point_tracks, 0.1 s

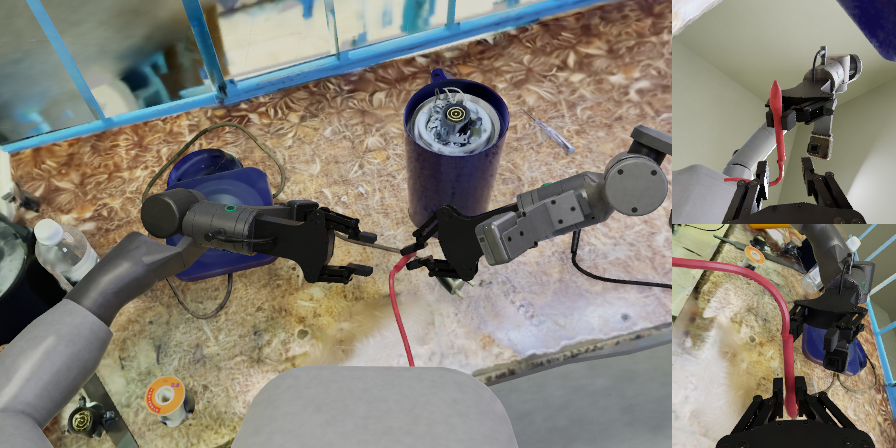R 90 39 781, -86 32 40, -37 -93 -5, 11. L 33 35 769, 94 17 -29, 10 -97 -24, 33. Camera 845, -9 -55 -83
0: (509.0, 225.1, 0.733)
1: (416.5, 269.2, 0.782)
2: (407.0, 244.9, 0.780)
10: (271.1, 235.7, 0.804)
11: (366.9, 232.1, 0.763)
12: (361.8, 275.2, 0.776)

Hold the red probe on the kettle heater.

0: (509.0, 225.0, 0.733)
1: (414.8, 264.8, 0.781)
2: (408.7, 249.3, 0.780)
10: (279.9, 238.9, 0.804)
11: (375.8, 236.0, 0.761)
12: (370.7, 278.7, 0.774)
